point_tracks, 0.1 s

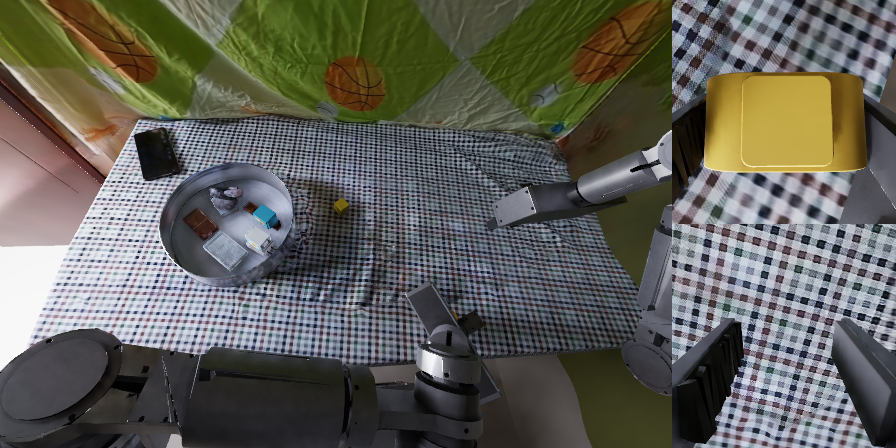R 357 -1 577, -11 27 96, 98 -11 14, 44. L 222 202 529, 38 23 89, 43 82 -39, 63. Camera 580, 7 -46 -88
0: (552.7, 204.2, 0.462)
1: (490.0, 224.9, 0.572)
2: (516.6, 221.7, 0.581)
10: (449.0, 335.9, 0.422)
11: (462.6, 348.4, 0.513)
12: (437.5, 307.4, 0.545)

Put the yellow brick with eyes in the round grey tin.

0: (552.7, 204.3, 0.462)
1: (490.1, 225.0, 0.572)
2: (516.4, 221.9, 0.581)
10: (445.5, 330.3, 0.424)
11: (458.2, 342.0, 0.517)
12: (435.0, 304.7, 0.547)
